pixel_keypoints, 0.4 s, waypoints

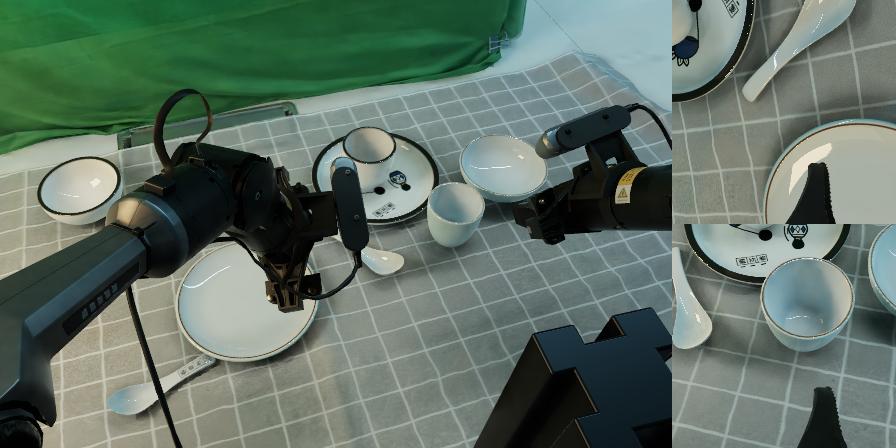R 232 -23 667, -33 1 94, 87 -38 31, 51. L -34 35 652, 23 29 93, 12 94 -33, 66. Camera 661, 0 -63 -77

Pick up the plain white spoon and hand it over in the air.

R795461491687487494731455491 L538438639525556608562483604
